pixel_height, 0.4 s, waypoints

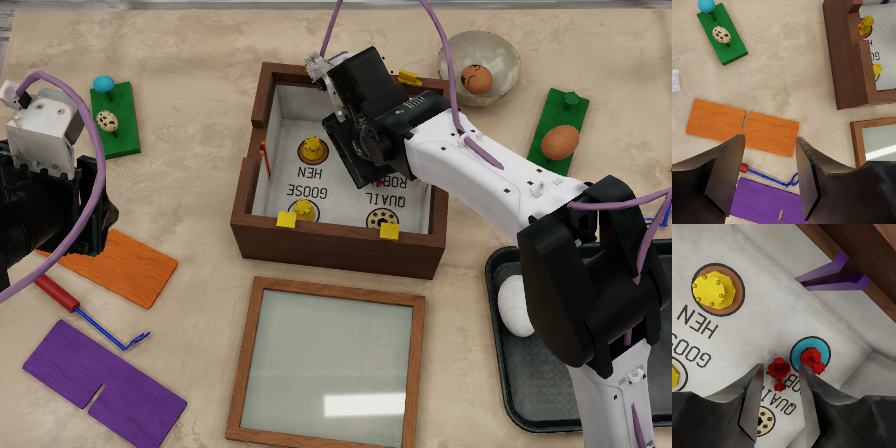R 46 815 444, -17 86 48, 85 -12 51, 34. L -272 653 307, 19 64 74, 97 1 -25, 48. Camera 855, 0 92 40, 100 0 0

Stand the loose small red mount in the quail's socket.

R371165036499499501501 L086203202500500500499
